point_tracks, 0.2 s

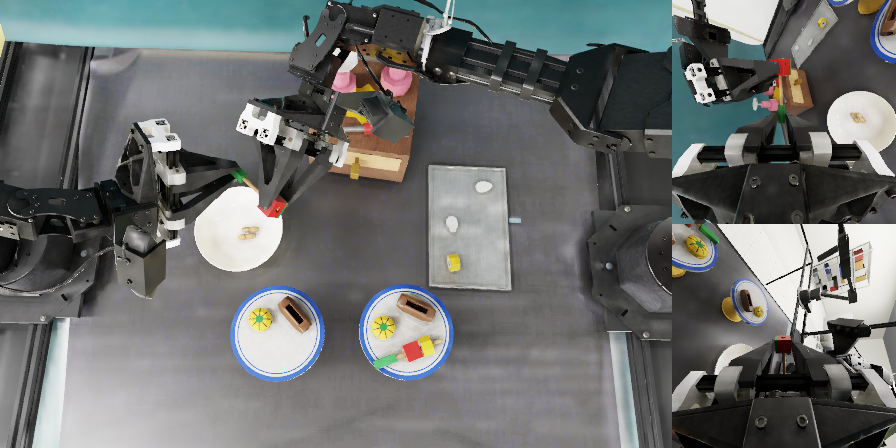R -72 -28 597, -36 92 15, -51 -6 -86, 22. L -128 -61 623, 81 -24 53, -21 72 66, 10. Camera 787, -1 -29 -96
0: (311.0, 100.3, 0.579)
1: (284.7, 201.2, 0.615)
2: (262.6, 197.6, 0.580)
10: (127.0, 194.1, 0.559)
11: (228.5, 182.8, 0.632)
12: (230.4, 163.1, 0.613)

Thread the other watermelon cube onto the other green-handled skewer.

0: (307.6, 97.1, 0.580)
1: (281.3, 198.0, 0.616)
2: (259.7, 194.4, 0.581)
10: (126.9, 194.2, 0.559)
11: (228.7, 179.7, 0.629)
12: (230.0, 166.6, 0.616)
